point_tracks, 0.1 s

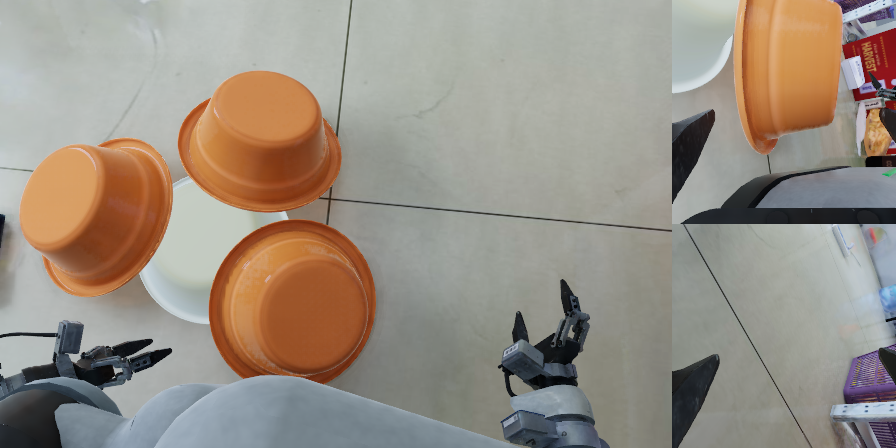R 312 111 991, 4 -78 63, 44 -55 -71, 101. L -264 183 979, 82 -26 51, 52 -2 -85, 101. Camera 1196, 0 -24 -97
0: (553.4, 368.3, 0.915)
1: (514.7, 314.4, 1.033)
2: (567.1, 276.9, 0.948)
10: (80.1, 374.9, 0.918)
11: (173.5, 351.0, 0.927)
12: (150.3, 339.8, 1.030)

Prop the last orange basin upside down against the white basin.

done
